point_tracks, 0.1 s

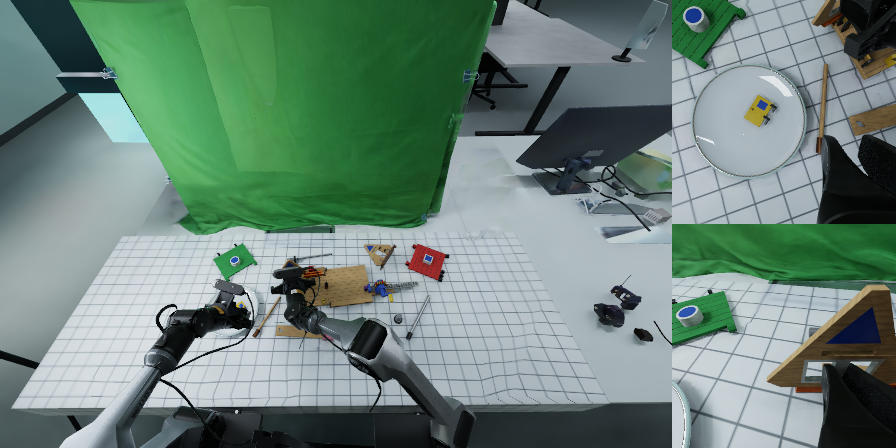R -156 176 955, -24 -35 91, 97 -17 19, 9. L -268 257 787, 19 23 96, 94 24 -24, 23. Camera 899, -1 -65 -76
0: (294.7, 294.8, 0.846)
1: (287.0, 275.4, 0.952)
2: (295.4, 273.7, 0.958)
10: (217.8, 317.7, 0.672)
11: (249.2, 315.9, 0.782)
12: (236.4, 311.2, 0.792)

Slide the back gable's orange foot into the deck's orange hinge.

0: (293.6, 293.6, 0.846)
1: (288.7, 272.7, 0.952)
2: (294.4, 271.5, 0.955)
10: (217.8, 317.7, 0.672)
11: (249.3, 315.9, 0.782)
12: (236.4, 311.1, 0.792)
